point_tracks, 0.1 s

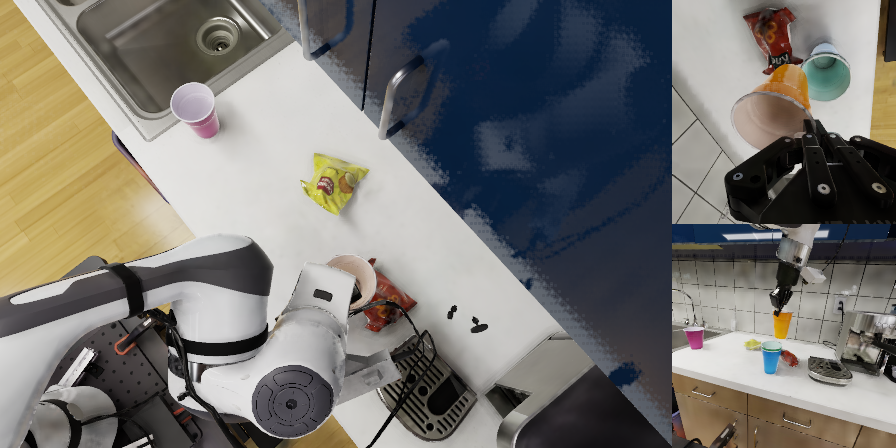R -22 108 762, 5 -14 99, -89 44 10, 6. Camera 1029, 0 -26 -96
0: (315.3, 318.3, 0.644)
1: (329.5, 289.6, 0.761)
2: (315.0, 296.6, 0.764)

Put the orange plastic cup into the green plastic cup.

0: (291.9, 330.3, 0.637)
1: (306.2, 300.1, 0.755)
2: (295.0, 306.0, 0.757)
